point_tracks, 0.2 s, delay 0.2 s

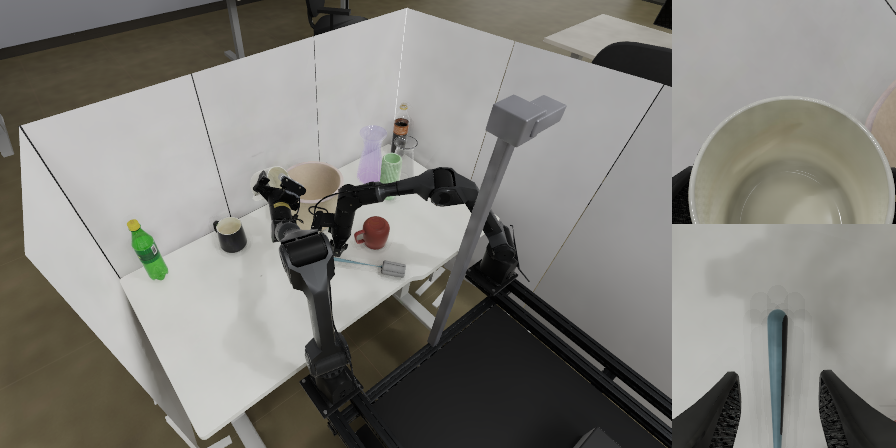R 5 77 1263, -13 68 72, 17 -70 69, 39. L -181 -125 1190, -22 -65 73, 72 40 57, 87. Camera 1049, 0 -69 -72
0: (342.9, 222.2, 1.177)
1: (336.1, 255.2, 1.243)
2: (339.1, 241.4, 1.284)
10: (280.0, 207.1, 1.102)
11: (289.4, 190.3, 1.220)
12: (260.6, 173.8, 1.159)

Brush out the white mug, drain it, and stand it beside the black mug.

0: (343.9, 223.1, 1.182)
1: (339.0, 256.0, 1.248)
2: (341.9, 241.9, 1.289)
10: (276.9, 223.9, 1.102)
11: (280.1, 207.4, 1.215)
12: (259.0, 203.2, 1.187)
